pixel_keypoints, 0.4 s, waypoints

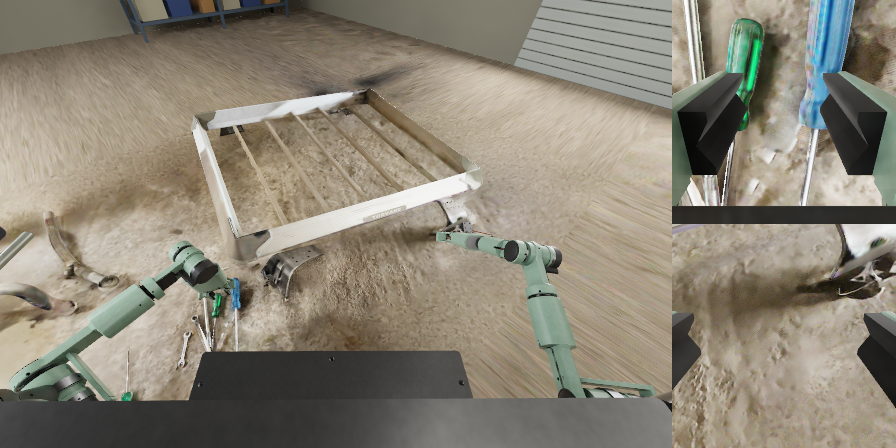R 411 41 972, -3 -7 100, 100 5 4, 75. L -399 241 944, -7 52 85, 93 -27 25, 40. Base. Camera 957, 1 -67 -74

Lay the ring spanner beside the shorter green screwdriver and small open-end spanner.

R632524500601516500627518500 L339611419362628420347641414 B500500501
